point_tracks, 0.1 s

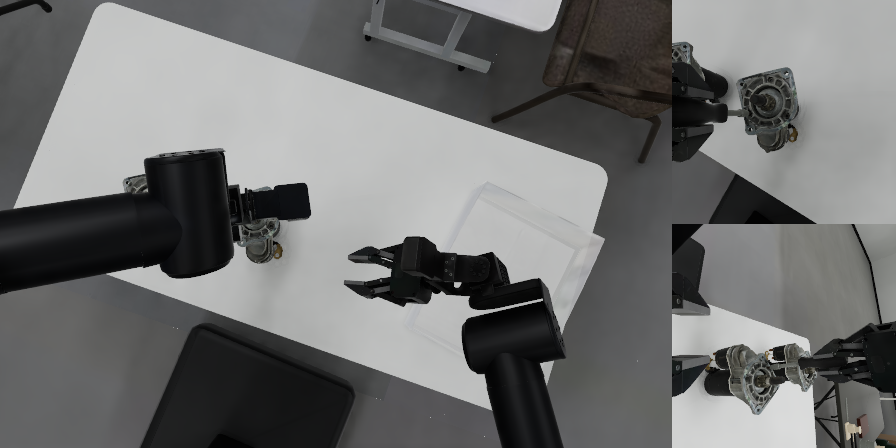R 32 77 867, -86 0 51, 16 -95 27, 35. L -173 -3 855, -9 8 99, 13 99 -7, 23. Camera 1156, 0 -10 -99
0: (426.8, 275.4, 0.806)
1: (353.6, 288.4, 0.860)
2: (358.7, 255.3, 0.874)
10: (217.4, 214.4, 0.736)
11: (228.4, 235.2, 0.853)
12: (225.2, 208.4, 0.856)

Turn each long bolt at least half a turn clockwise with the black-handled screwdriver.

0: (426.6, 275.4, 0.806)
1: (353.5, 288.5, 0.860)
2: (358.6, 255.2, 0.875)
10: (218.1, 214.6, 0.739)
11: (228.2, 228.2, 0.858)
12: (226.8, 215.8, 0.859)
